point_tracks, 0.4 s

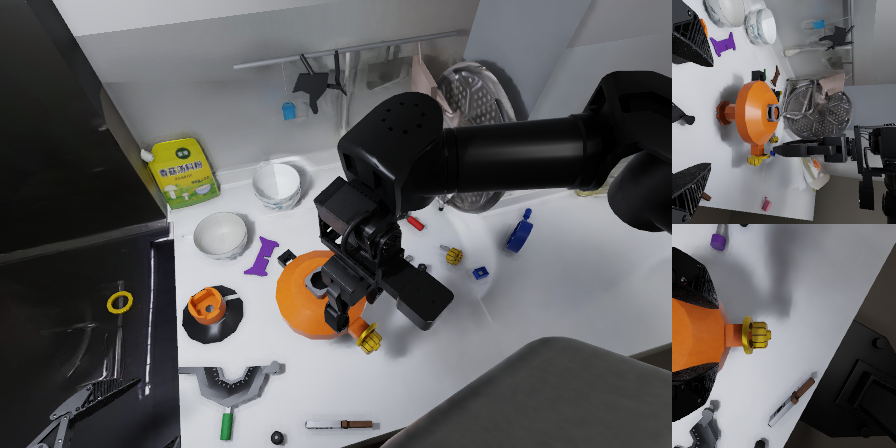R 35 145 612, 5 61 79, -72 57 -40, 55. L -228 238 494, 69 -41 60, 70 60 -39, 92. Camera 766, 0 -56 -83
0: (356.8, 276.0, 0.517)
1: (372.9, 297.5, 0.626)
2: (340.9, 328.2, 0.597)
10: (61.5, 477.8, 0.422)
11: (186.7, 438.4, 0.472)
12: (142.5, 371.7, 0.516)

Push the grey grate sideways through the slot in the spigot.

0: (362.6, 277.2, 0.513)
1: (372.9, 304.9, 0.617)
2: (344.6, 322.5, 0.599)
10: (61.5, 477.9, 0.422)
11: (186.7, 438.4, 0.472)
12: (142.5, 371.7, 0.516)
